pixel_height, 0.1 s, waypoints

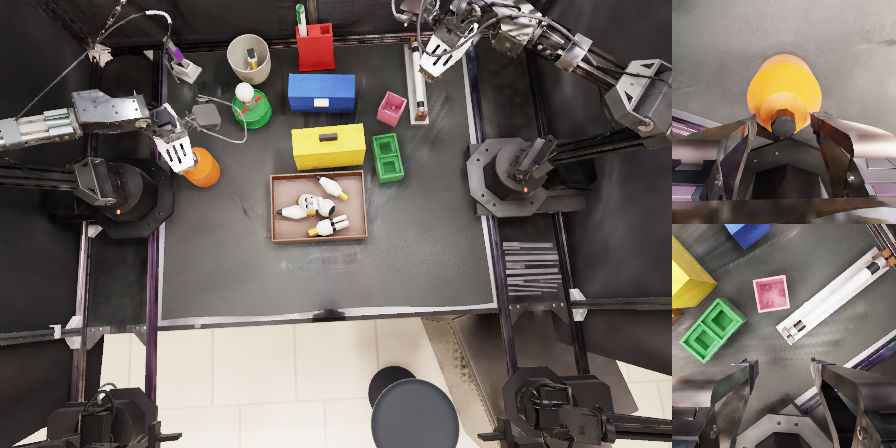R 204 777 480, -12 99 8, 59 0 81, 40. L -344 894 336, 0 100 1, 42 1 -91, 43. Camera 1020, 0 98 19, 100 0 0

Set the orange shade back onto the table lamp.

R433070242500500500501 L187155124500498500499
